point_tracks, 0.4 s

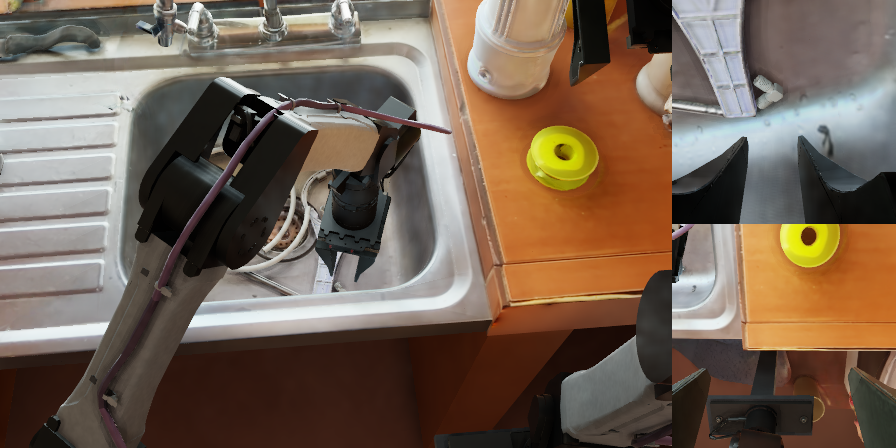R 249 -137 583, -5 5 100, 100 -7 5, 87. L 13 59 936, -1 51 86, 97 21 -11, 31. Camera 701, 0 -50 -87
0: (711.1, 13.5, 0.463)
1: (566.1, 67.8, 0.580)
2: (688.0, 60.8, 0.585)
10: (348.2, 222.3, 0.833)
11: (363.7, 271.0, 0.933)
12: (327.7, 262.9, 0.939)

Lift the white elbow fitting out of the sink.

10: (349.0, 225.8, 0.836)
11: (364.3, 274.6, 0.936)
12: (328.9, 266.6, 0.942)
